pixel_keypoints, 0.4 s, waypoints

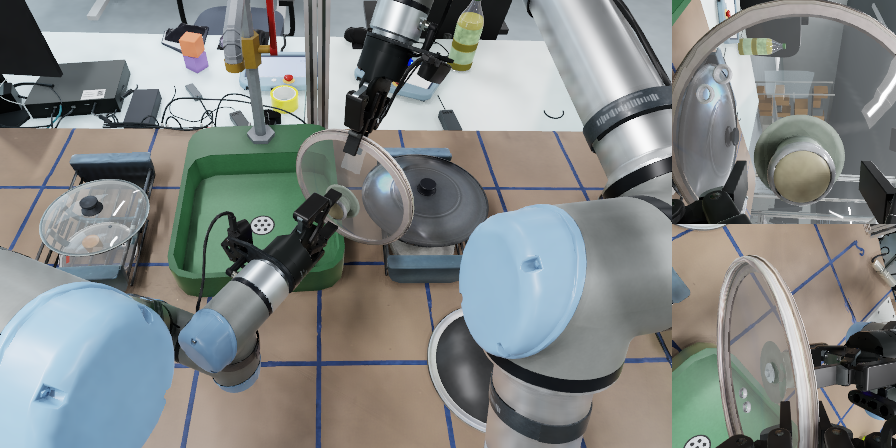R 30 -125 708, -31 87 37, -43 22 -87, 17. L -3 -24 751, 54 -60 59, 7 -66 -74, 75. Camera 869, 3 -62 -79

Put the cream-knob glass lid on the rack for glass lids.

R544274500521384490516386510 L458543505500468539499485472
